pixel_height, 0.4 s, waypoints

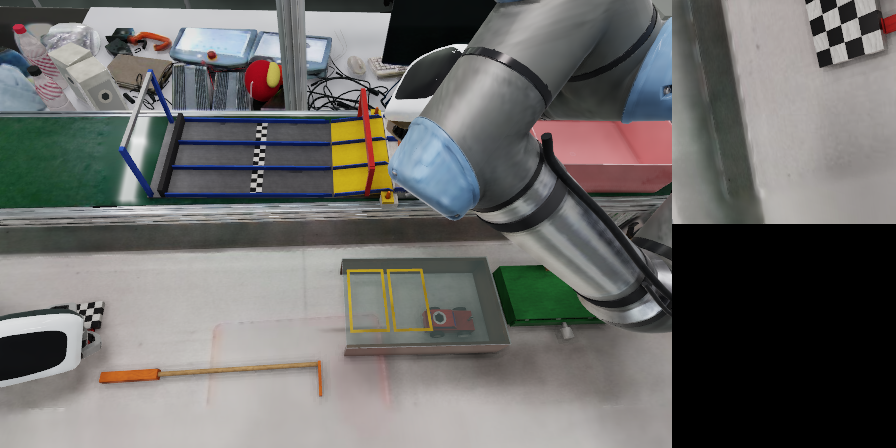R 175 460 446, 19 98 -6, -63 17 76, 40, tips -20 110 196, -18 165 197, -17 126 121, -38 126 106, -58 118 91. L -484 774 191, -21 93 30, 97 15 22, 27, tips 8 114 193, 5 156 194, 8 123 121, 30 123 107, 51 116 93. Camera 823, 4 85 52, 100 -5 0

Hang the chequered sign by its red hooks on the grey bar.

R396203304479450512527t501493502i501507502 L077337049500500500498t500500500i500500500
